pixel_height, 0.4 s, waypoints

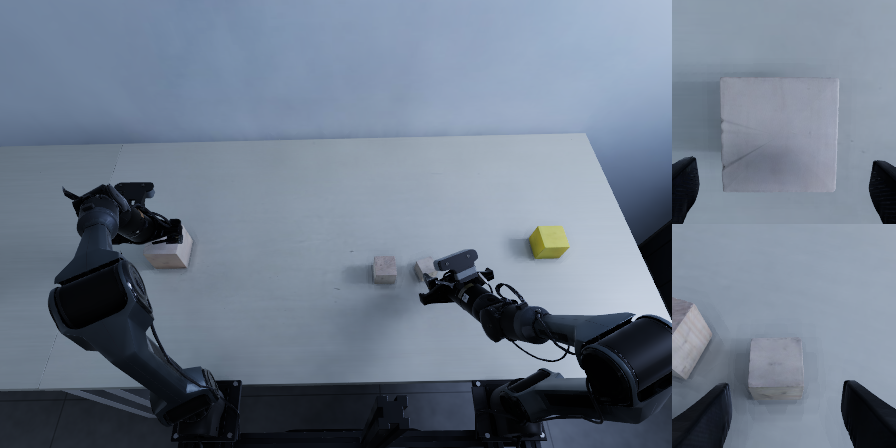R 221 842 391, -27 65 71, 94 0 35, 65. L -418 794 460, 1 97 25, 100 -1 0, 99. Camera 911, -1 85 53, 100 2 0

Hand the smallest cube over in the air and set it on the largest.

R430273031501500501499 L157238117500500500501
